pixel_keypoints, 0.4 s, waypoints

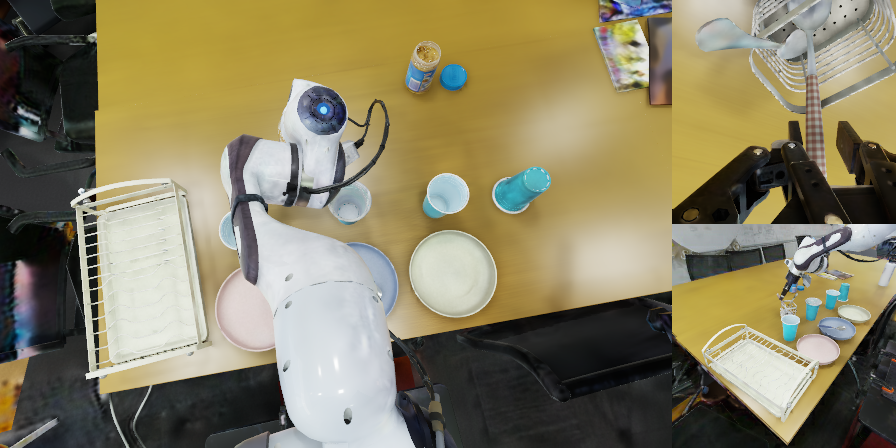R -109 -185 789, -25 -8 96, -80 58 -16, 32. Camera 864, -2 -22 -98

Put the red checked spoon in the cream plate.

R459367515456375509450383516
